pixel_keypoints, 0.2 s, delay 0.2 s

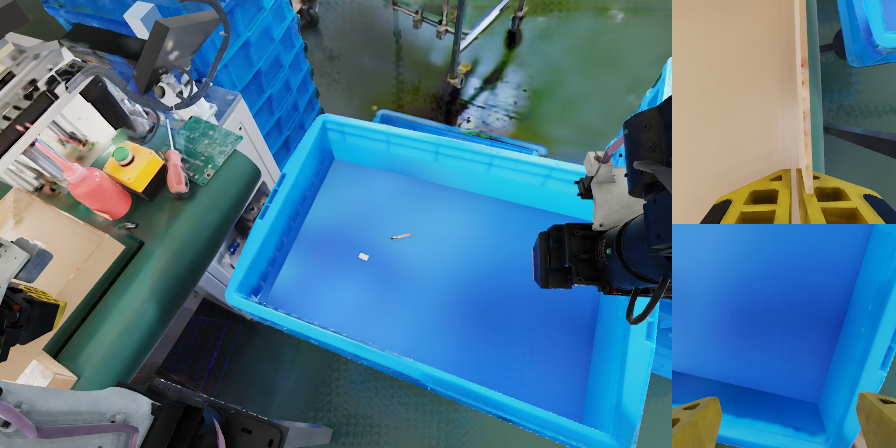R 285 50 455, 19 22 96, 98 3 -20, 69. L -379 112 544, 37 4 93, 86 35 -36, 2. Camera 744, -16 -46 -87

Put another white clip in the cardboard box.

R808541501705563501796569499 L123642509223620510215612506
